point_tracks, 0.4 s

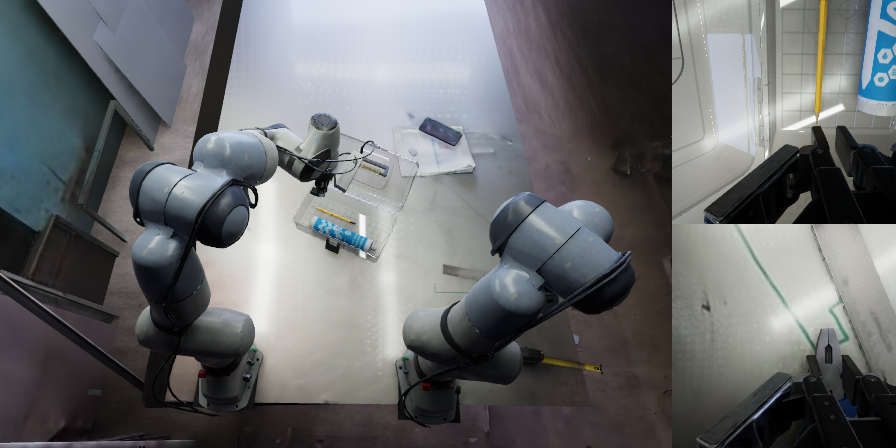R 508 215 1241, -29 31 90, 51 -75 42, 22. L -43 -108 1282, -4 44 90, -40 82 -41, 15. Camera 1214, 1 -46 -89
0: (521.6, 284.7, 1.132)
1: (492.2, 296.3, 1.232)
2: (496.6, 285.6, 1.250)
10: (323.2, 171.2, 1.174)
11: (320.8, 195.7, 1.275)
12: (325.2, 187.4, 1.289)

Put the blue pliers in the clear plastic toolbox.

0: (511.8, 261.7, 1.087)
1: (482.8, 271.5, 1.192)
2: (485.3, 266.3, 1.200)
10: (284.7, 152.5, 1.210)
11: (286.4, 178.5, 1.309)
12: (290.8, 170.7, 1.324)
